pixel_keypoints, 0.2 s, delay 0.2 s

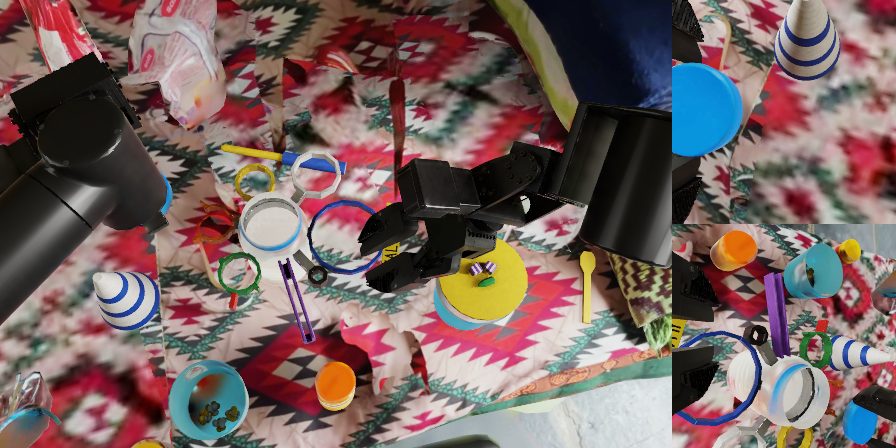R 44 46 740, -64 37 67, -18 -92 34, 22. L -260 -36 817, 0 35 94, -55 -78 30, 77. Camera 865, 0 -35 -94

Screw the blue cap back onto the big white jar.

R603505512533581512527537510 L278389470300428467318478481
